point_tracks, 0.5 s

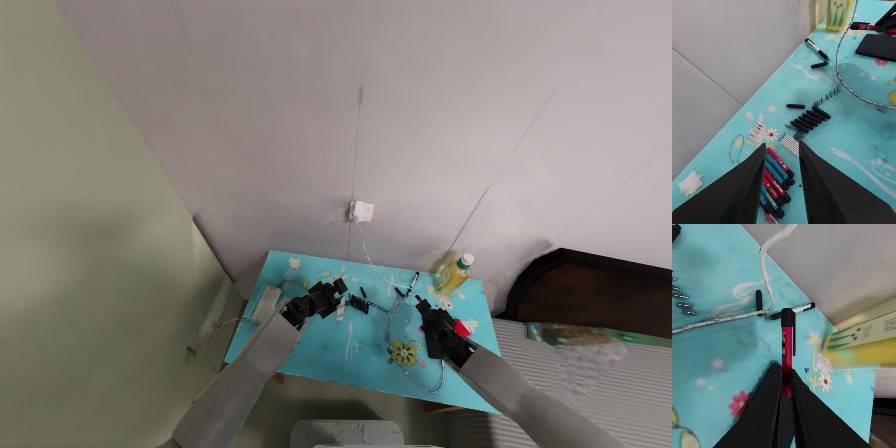R 336 321 863, -2 -17 99, 79 -61 -9, 9. L 4 241 823, 57 0 82, 50 79 -35, 33. Base. Camera 944, 1 -65 -76
0: (443.3, 332.2, 0.745)
1: (424.7, 314.1, 0.864)
2: (431.3, 309.6, 0.862)
10: (315.1, 302.7, 0.724)
11: (341.1, 300.2, 0.813)
12: (333.4, 286.4, 0.832)
base: (0.000, 0.000, 0.000)

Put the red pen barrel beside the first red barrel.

0: (437.4, 343.3, 0.735)
1: (419.2, 319.6, 0.851)
2: (422.7, 315.6, 0.847)
10: (327.8, 305.2, 0.731)
11: (353.9, 307.8, 0.811)
12: (348.9, 292.3, 0.831)
base: (0.000, 0.000, -0.001)
